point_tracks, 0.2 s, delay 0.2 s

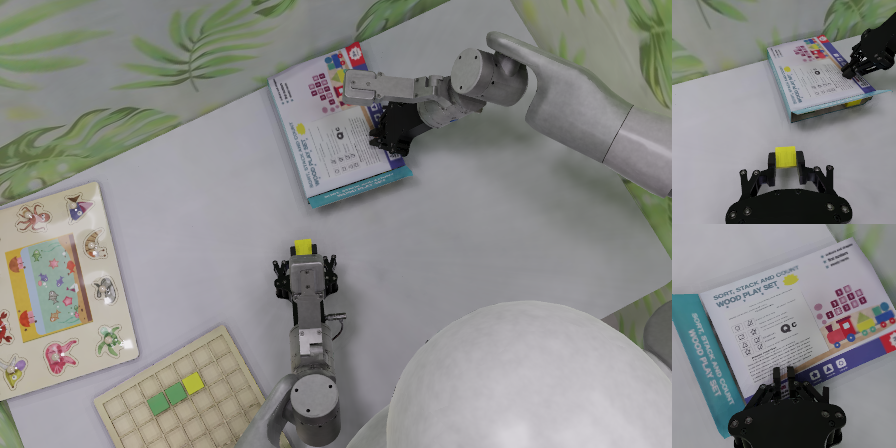R 66 -136 1146, -52 19 83, 1 -97 23, 8. L -47 48 1082, -9 -73 68, 99 -10 3, 24. Camera 1124, 0 -26 -97
0: (425.8, 112.3, 1.046)
1: (378.3, 145.5, 1.143)
2: (378.3, 128.5, 1.150)
10: (310.0, 323.0, 1.001)
11: (319.1, 255.0, 1.083)
12: (289.6, 258.0, 1.081)

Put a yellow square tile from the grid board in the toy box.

0: (426.3, 117.6, 1.052)
1: (380.0, 151.9, 1.148)
2: (379.8, 134.1, 1.156)
10: (366.8, 283.2, 1.045)
11: (364.4, 220.4, 1.126)
12: (343.0, 223.7, 1.125)
